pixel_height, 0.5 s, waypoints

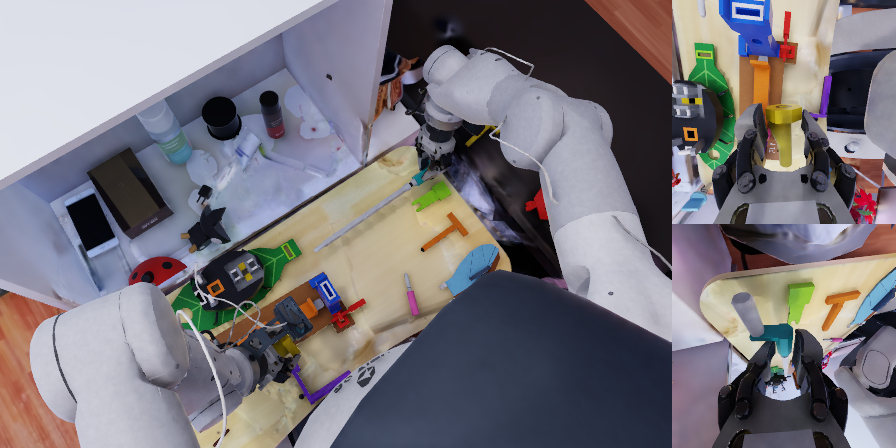R 196 1099 460, -6 93 -35, 56 -26 -79, 23. L -89 1041 89, 43 84 32, 62 -2 -78, 47. Camera 1150, 0 95 30, 100 0 0

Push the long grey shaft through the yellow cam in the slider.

R463193062496504496477 L304302129498512504456
